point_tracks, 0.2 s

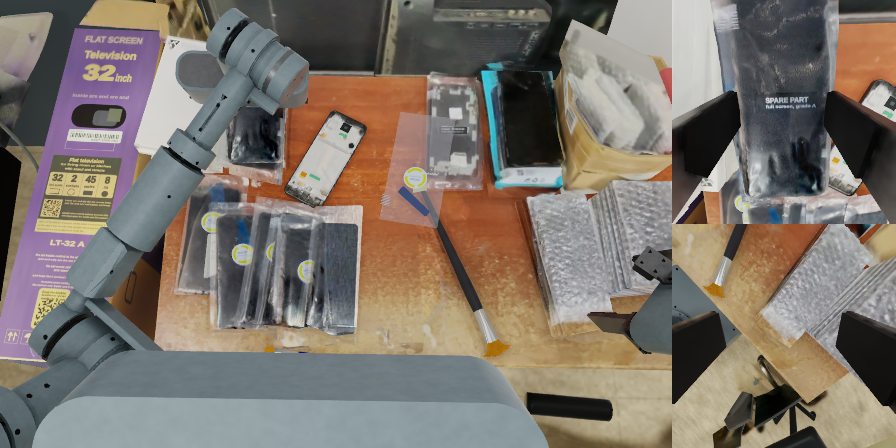R 353 84 782, -19 13 97, 67 -71 22, 88. L -119 -174 942, -4 5 100, 100 4 4, 68. Camera 927, 0 -30 -95
0: (697.9, 290.3, 0.665)
1: (599.6, 325.8, 0.770)
2: (649.7, 261.2, 0.794)
10: (247.0, 84.2, 0.823)
11: (285.2, 107.1, 0.944)
12: (225.1, 104.5, 0.941)

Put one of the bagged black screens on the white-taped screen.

0: (698.0, 290.3, 0.665)
1: (599.6, 325.9, 0.770)
2: (649.9, 261.1, 0.794)
10: (247.4, 85.8, 0.827)
11: (281.7, 108.2, 0.948)
12: (229.7, 105.9, 0.946)
